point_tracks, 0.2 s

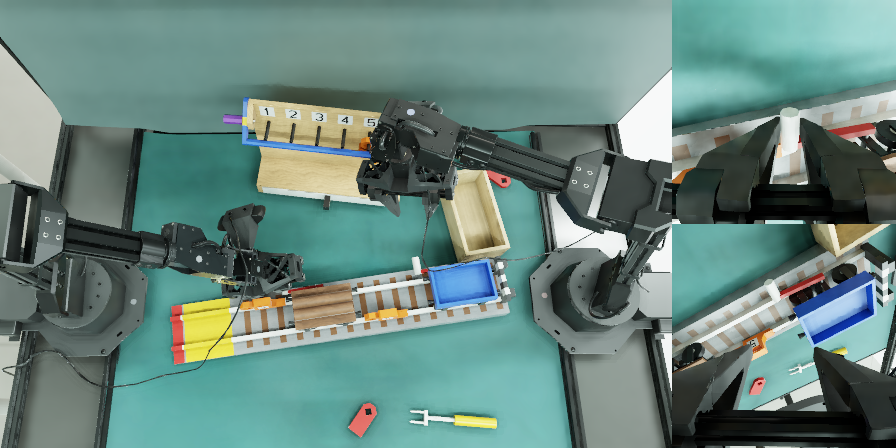R 129 -24 889, 27 57 78, 92 10 -39, 46. L -100 113 1008, 39 25 89, 91 -26 -32, 12. Camera 1035, 1 -33 -94
0: (400.6, 162.5, 0.795)
1: (394.0, 208.1, 0.901)
2: (432.3, 211.6, 0.876)
10: (249.9, 273.2, 0.902)
11: (290.9, 281.7, 1.003)
12: (275.9, 285.5, 1.014)

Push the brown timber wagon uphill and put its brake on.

0: (400.6, 162.5, 0.795)
1: (393.9, 208.0, 0.902)
2: (432.4, 211.7, 0.876)
10: (248.5, 273.9, 0.905)
11: (287.9, 282.7, 1.007)
12: (278.8, 285.1, 1.014)
